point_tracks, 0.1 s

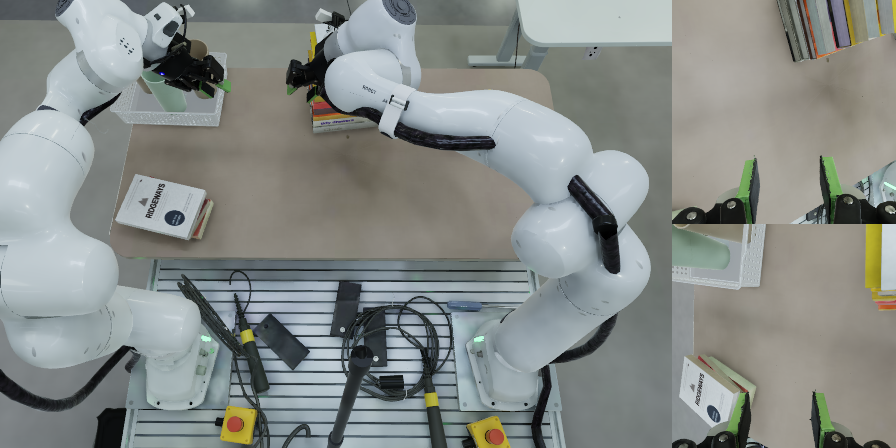R -79 -294 1103, -54 17 82, 84 14 52, 46. L -262 -302 1102, 54 20 82, 84 -9 -53, 45. Camera 1171, 0 -40 -92
0: (329.1, 68.8, 1.005)
1: (287.2, 87.5, 1.086)
2: (313.2, 95.9, 1.121)
10: (174.7, 62.8, 1.003)
11: (228.7, 84.6, 1.084)
12: (207.6, 91.5, 1.119)

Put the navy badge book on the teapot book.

0: (317.1, 79.0, 1.004)
1: (276.1, 96.1, 1.086)
2: (302.5, 104.9, 1.120)
10: (161.9, 71.5, 1.005)
11: (217.1, 93.5, 1.085)
12: (196.3, 99.8, 1.120)
